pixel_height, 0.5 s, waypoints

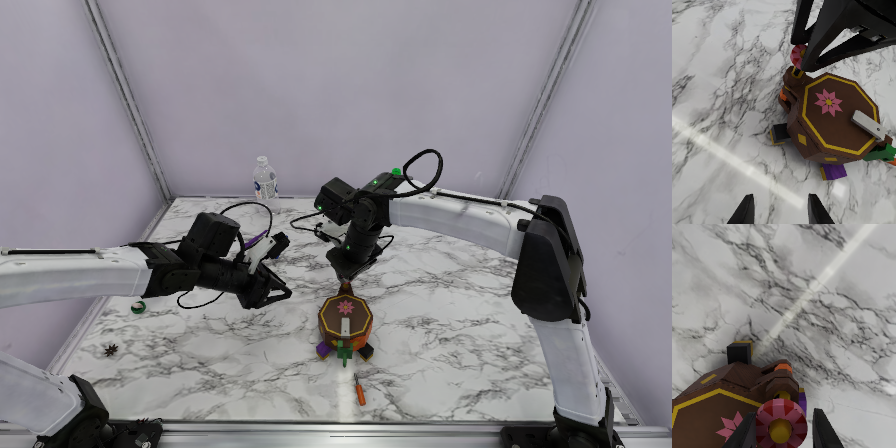R 29 530 466, -17 97 19, 74 0 67, 29. L -103 526 421, 74 62 26, 49 -25 -83, 34. Camera 659, 1 64 77, 100 -1 0

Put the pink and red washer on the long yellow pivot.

R345279113500500500489 L283289133500500500501
